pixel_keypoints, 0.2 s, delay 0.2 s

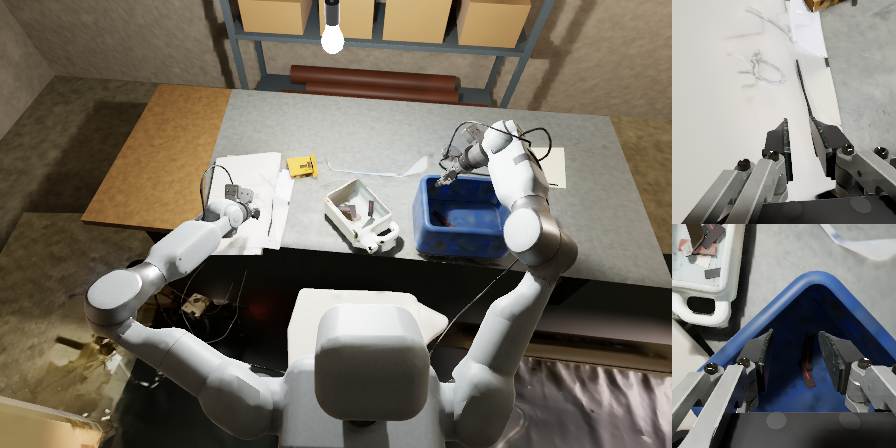R 347 -140 1275, -26 28 92, 73 -57 38, 41. L -282 -42 1348, 8 -4 100, 99 9 -8, 18. Camera 1240, -1 -55 -84

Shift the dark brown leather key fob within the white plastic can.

R589422517564453511576434516 L409483500426483500413481500
